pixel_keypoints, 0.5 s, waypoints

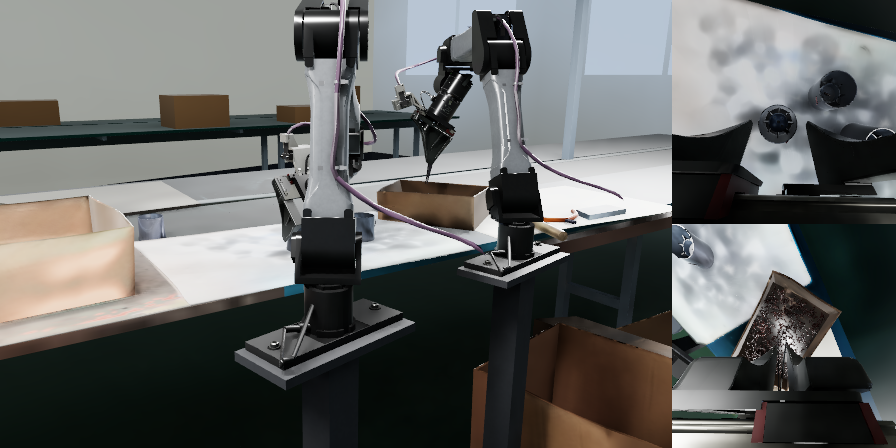R 219 -157 1398, -52 83 17, -5 -23 97, 14. L -65 10 1152, -53 48 70, 73 -17 66, 85. Camera 331, 0 -97 -24

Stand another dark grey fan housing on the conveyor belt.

R620331499594398501591395497 L499461500480504489454513512
